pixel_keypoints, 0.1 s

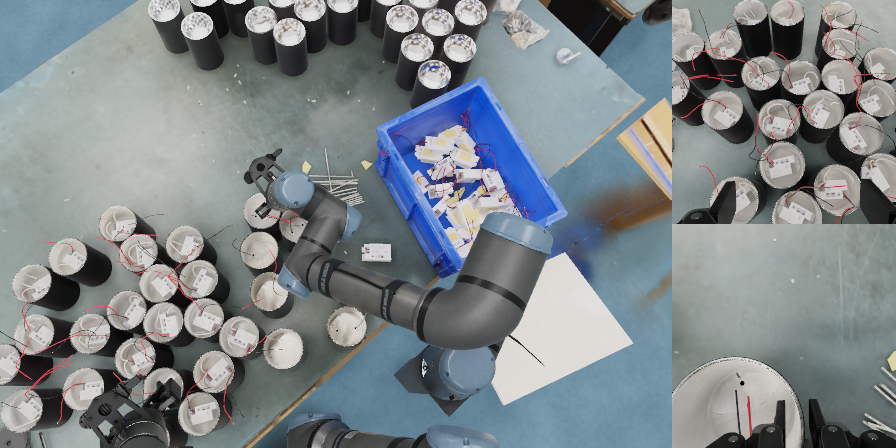R -156 -63 1408, -24 3 97, 72 -67 20, 20. L -350 320 998, -33 -8 94, 74 -64 21, 88. Camera 1482, 0 -28 -96

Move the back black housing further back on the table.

R446458503437468504443459502
